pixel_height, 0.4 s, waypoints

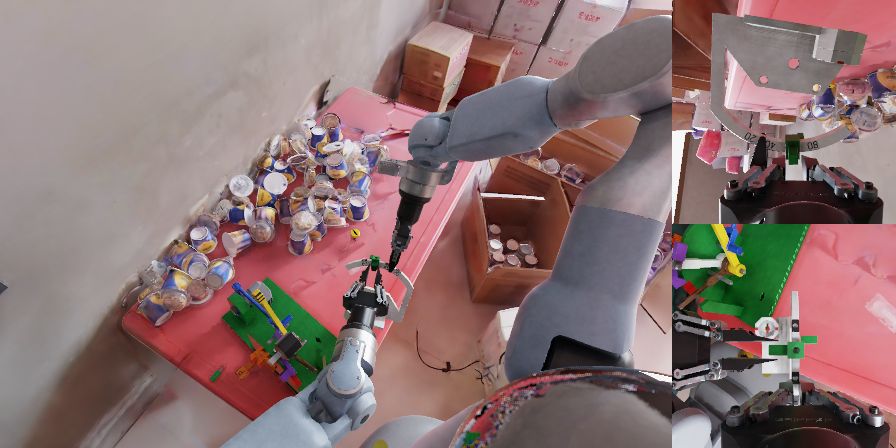R 125 747 440, -21 86 -46, 22 50 84, 8. L 83 730 426, 24 24 94, -97 5 23, 19. Camera 906, 0 80 60, 100 0 0

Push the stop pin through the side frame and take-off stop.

R391268159500500500492 L370280185500500500501
